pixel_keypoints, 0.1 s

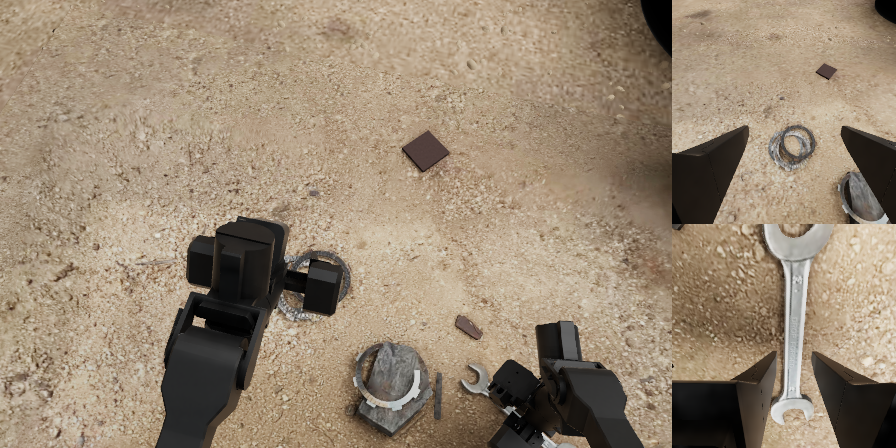R 309 317 881, 1 46 89, 71 -63 32, 32. L -76 37 722, 16 -38 91, 97 21 -8, 86. Camera 958, 0 -44 -90

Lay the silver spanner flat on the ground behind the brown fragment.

R713776512677812510698774511 L417609500482554500406528500
